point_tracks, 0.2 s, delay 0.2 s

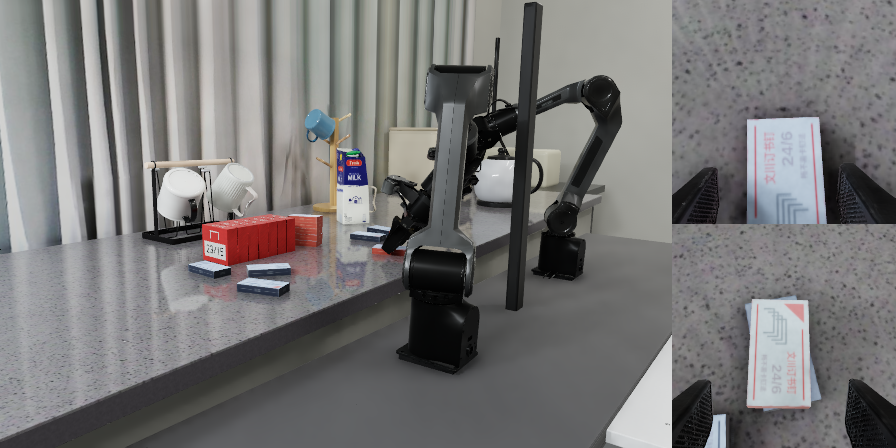R 271 -62 1441, -31 64 70, 88 -8 46, 59. L 117 40 1152, -59 75 31, 33 -13 93, 60. Camera 261, 1 -98 -17
0: (462.4, 167.0, 1.356)
1: (428.4, 201.1, 1.423)
2: (453.0, 199.1, 1.459)
10: (429.7, 199.1, 1.114)
11: (397.0, 240.2, 1.189)
12: (387.9, 246.6, 1.114)

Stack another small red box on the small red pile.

0: (462.5, 167.1, 1.356)
1: (428.4, 201.2, 1.422)
2: (453.1, 199.2, 1.459)
10: (427.9, 202.2, 1.119)
11: (395.3, 242.9, 1.193)
12: (386.8, 249.5, 1.121)
